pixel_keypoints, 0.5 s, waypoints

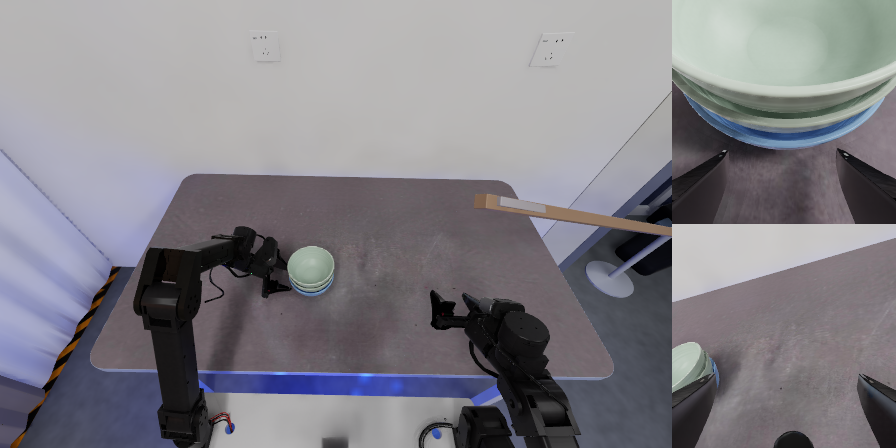R 251 160 647, -27 -45 85, 91 16 38, 89. L -147 168 899, 71 42 56, 8 74 -66, 67. Camera 822, 2 -66 -75

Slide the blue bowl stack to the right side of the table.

R652672500 L420561499453602494454562501
